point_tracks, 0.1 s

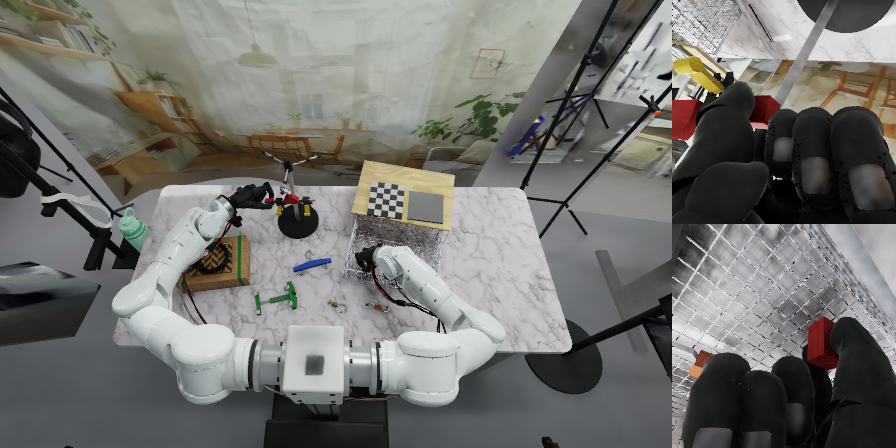R 102 170 1354, -49 70 51, 3 60 -80, 15, tips 6 -130 191, 20 -144 183, 11 -119 113, 15 -111 103, 21 -115 97. L -223 -77 1262, 85 33 41, 8 -85 52, 15, tips -21 144 197, -16 155 197, -11 118 119, -7 115 105, 2 117 92. Camera 1289, -1 -52 -85
0: (381.2, 248.2, 1.292)
1: (362.9, 266.6, 1.368)
2: (363.8, 273.1, 1.340)
3: (0.006, -0.130, 0.191)
4: (0.020, -0.144, 0.183)
5: (0.011, -0.119, 0.113)
6: (0.015, -0.111, 0.103)
7: (0.021, -0.115, 0.097)
10: (238.4, 189.2, 1.213)
11: (272.5, 197.8, 1.271)
12: (270.9, 206.0, 1.253)
13: (-0.021, 0.144, 0.197)
14: (-0.016, 0.155, 0.197)
15: (-0.011, 0.118, 0.119)
16: (-0.007, 0.115, 0.105)
17: (0.002, 0.117, 0.092)

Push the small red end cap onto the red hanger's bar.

0: (383.7, 243.0, 1.272)
1: (364.9, 263.1, 1.342)
2: (365.4, 266.9, 1.326)
7: (0.021, -0.115, 0.096)
10: (238.5, 189.3, 1.213)
11: (272.3, 199.3, 1.268)
12: (271.2, 204.7, 1.256)
13: (-0.022, 0.144, 0.197)
